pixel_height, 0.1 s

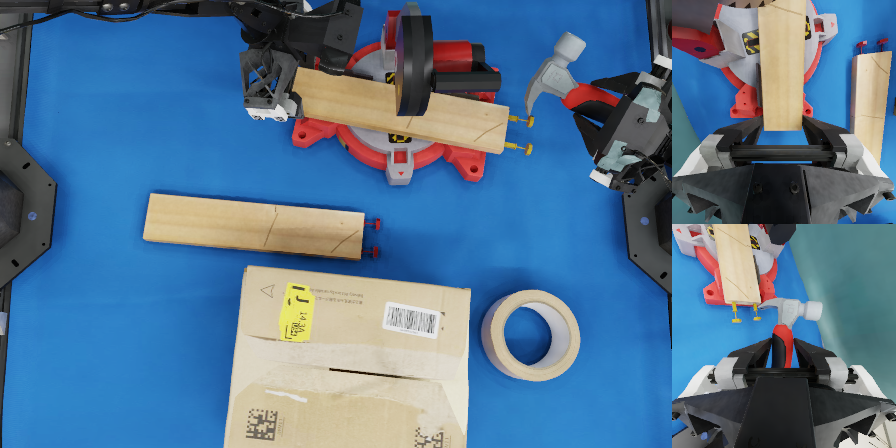R 323 682 310, -38 64 67, 33 -58 74, 36. L -39 726 350, 33 94 -7, -20 0 -98, 60. Camera 784, 1 97 23, 100 -1 0

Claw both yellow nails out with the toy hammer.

R590128114488502507479 L303090058500500500485
